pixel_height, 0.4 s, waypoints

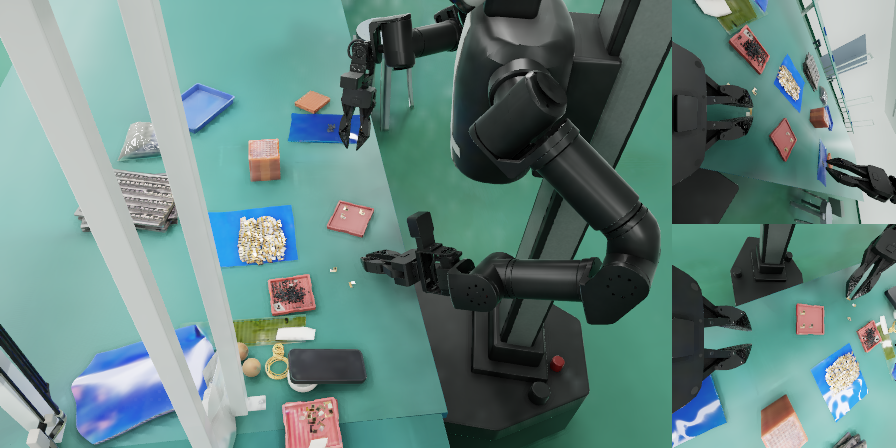R 43 995 1237, -12 93 -35, -95 0 32, 24. L 71 1047 874, -66 48 58, 73 20 66, 16. Camera 1083, 0 73 69, 100 0 0

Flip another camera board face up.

R353145089500499500501 L366254051446534538484
